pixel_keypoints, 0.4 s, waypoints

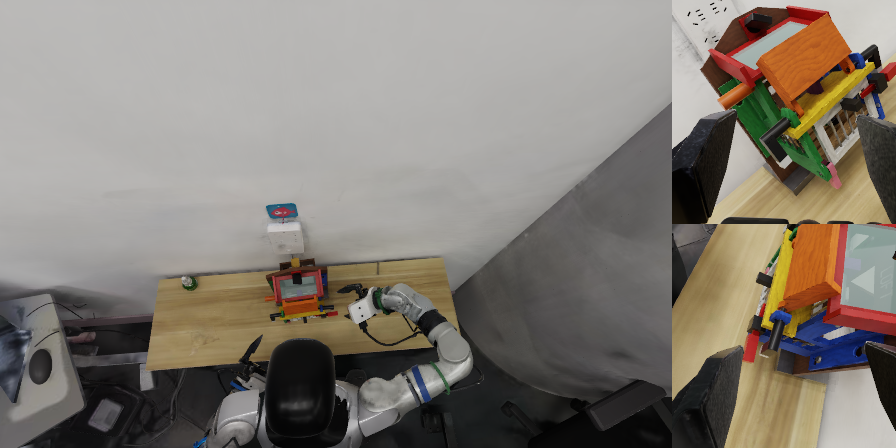R 24 217 981, -78 22 58, -32 -95 -7, 64. L -177 332 980, 48 -81 33, 76 57 31, 63. Camera 1205, 2 -43 -90

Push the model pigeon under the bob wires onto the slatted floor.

R554609523514635496512585511 L410745500448694503421670501
